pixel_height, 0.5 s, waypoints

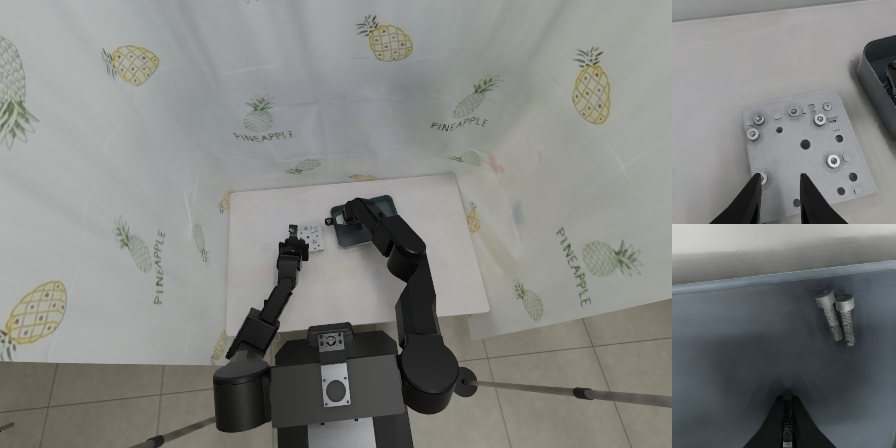R 45 1277 549, 1 99 13, -15 -13 98, 5. L -158 1160 436, 5 67 74, 100 1 -7, 22. Camera 1292, -1 92 40, 100 2 0

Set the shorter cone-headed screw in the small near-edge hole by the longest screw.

R352225069499500503496 L298240132500500501501
